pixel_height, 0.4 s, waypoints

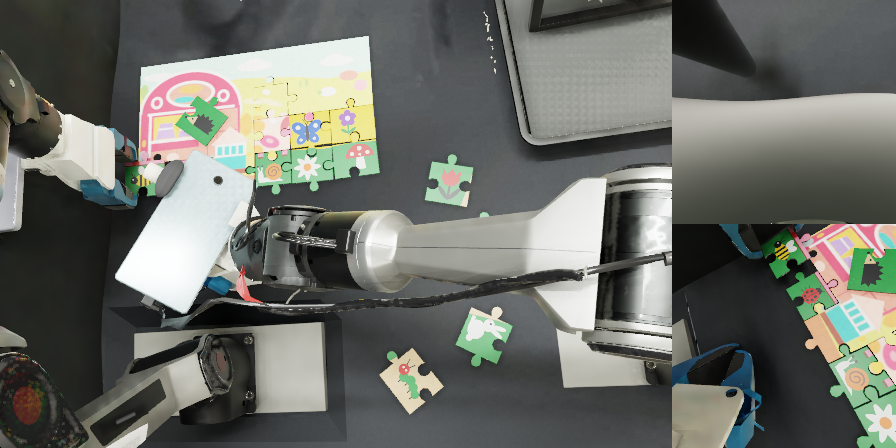R -264 687 113, -59 79 14, 42 16 89, 0. L -378 665 216, -16 98 8, -4 -8 100, 42. Camera 703, -16 96 21, 99 16 0

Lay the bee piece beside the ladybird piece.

R201255031499501506500 L132176029496499496495
